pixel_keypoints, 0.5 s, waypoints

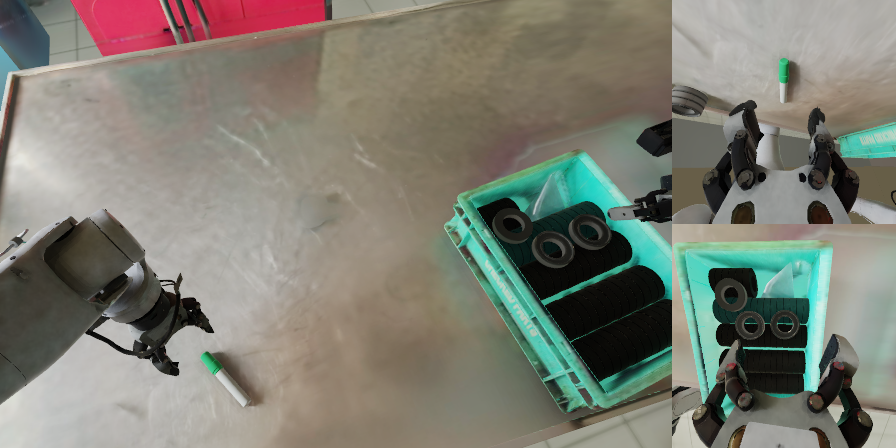R 505 -36 684, -20 0 98, 92 -35 19, 108. L -239 198 663, 22 64 74, 66 -65 38, 66. Camera 791, 0 -50 -87

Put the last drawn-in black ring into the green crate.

R871457489769485490830445491 L315628500376649501333713499
